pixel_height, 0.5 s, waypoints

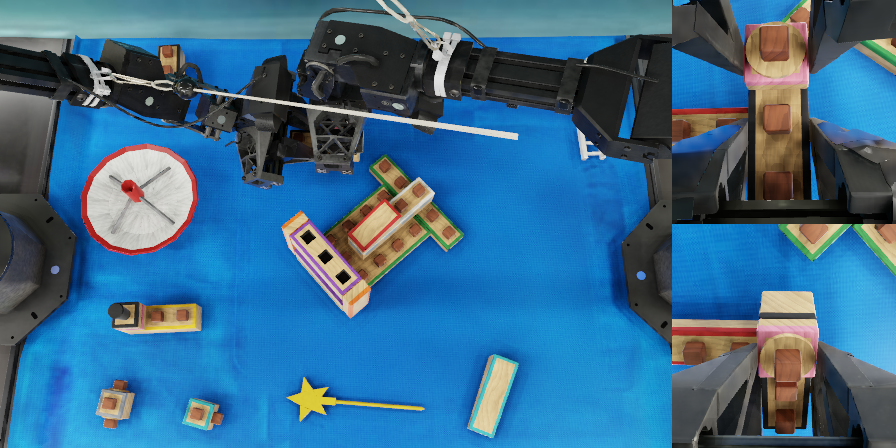R -5 709 343, 7 100 5, -10 5 -99, 30. L -36 738 347, 81 59 -3, -10 10 -99, 31. Camera 791, -2 95 30, 100 2 0

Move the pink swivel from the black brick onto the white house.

R341132097501502504470 L316145040499499504469
